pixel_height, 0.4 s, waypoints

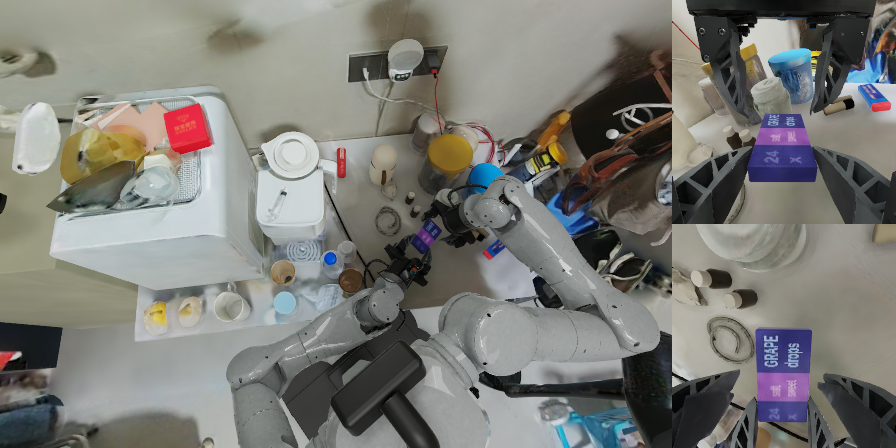R 277 920 325, -31 95 7, 70 28 -66, 74. L 243 942 293, 58 32 75, 70 27 -66, 52. Camera 1033, 0 94 35, 100 0 0

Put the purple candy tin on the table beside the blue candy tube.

R429234091499499500491 L420244091500500500459
